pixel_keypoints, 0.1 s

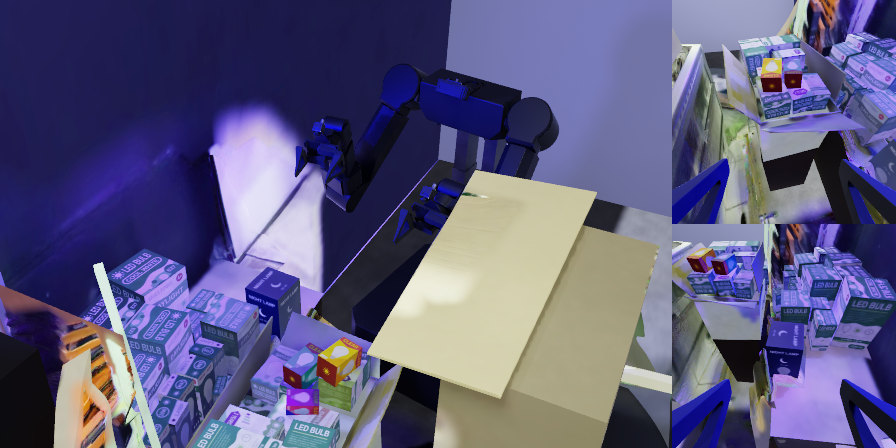R -62 -126 2053, -36 80 -48, -92 -22 32, 84. L 174 50 1761, -59 72 -36, -77 -36 53, 85. Base. Camera 1427, 0 -83 -56

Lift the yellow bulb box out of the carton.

R493377500495435499458422501 L605477500559521499595545501 B510499501
